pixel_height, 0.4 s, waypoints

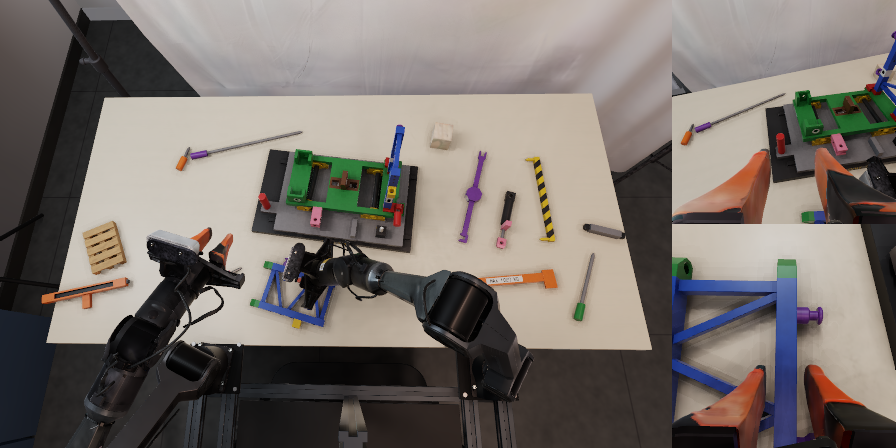R -103 950 208, -50 85 15, 29 0 96, 30. L -232 684 216, 26 48 84, 95 1 -31, 29. Camera 980, -3 94 33, 100 3 0

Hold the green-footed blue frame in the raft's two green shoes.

R303275018500500500501 L217238296500500500501
